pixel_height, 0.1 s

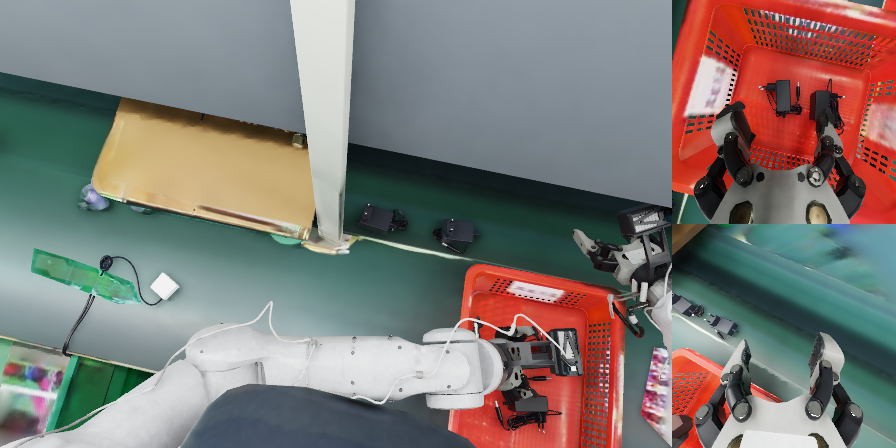R 444 828 219, -25 54 80, 95 0 30, 84. L 328 903 -3, 70 72 3, 5 0 -100, 89. Camera 1004, 0 97 26, 100 0 0

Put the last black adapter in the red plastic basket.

R600226176500500500499 L513355147500498497531
